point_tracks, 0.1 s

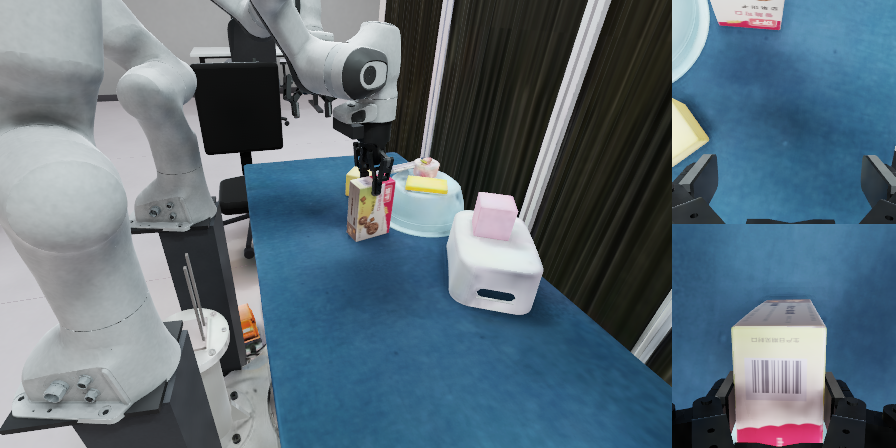R 81 -94 844, -1 86 51, -45 -46 76, 46. L -61 -287 942, 8 98 20, -86 17 -48, 85. Camera 501, 1 -85 -52
0: (373.4, 134.2, 0.782)
1: (377.7, 189.8, 0.818)
2: (363.0, 179.4, 0.869)
10: (308.6, 66.9, 0.918)
11: (294.6, 115.7, 0.917)
12: (330.1, 114.9, 0.967)

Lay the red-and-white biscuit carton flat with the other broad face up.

0: (374.8, 136.0, 0.789)
1: (378.7, 190.8, 0.827)
2: (364.3, 180.2, 0.876)
